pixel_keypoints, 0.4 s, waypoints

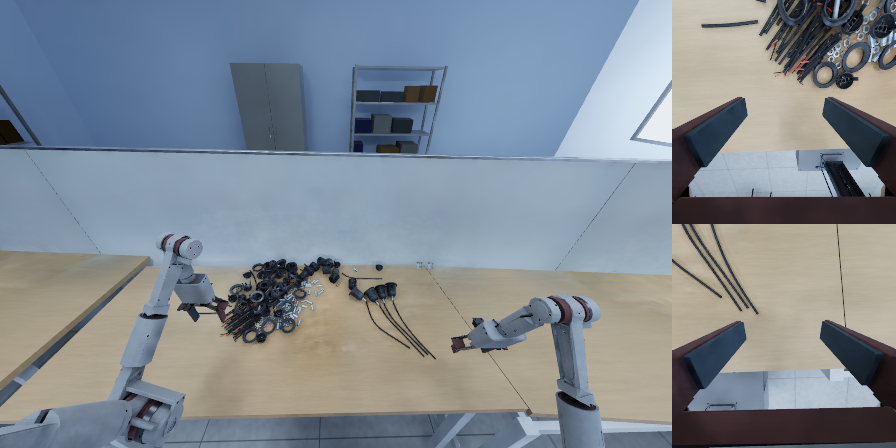R 393 375 640, 0 67 74, 100 0 1, 78. L -403 307 690, 0 83 55, 100 1 -1, 78. Base. Head 0 32. Camera 773, 1 -85 -53

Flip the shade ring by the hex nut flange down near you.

L363606500 B519502502
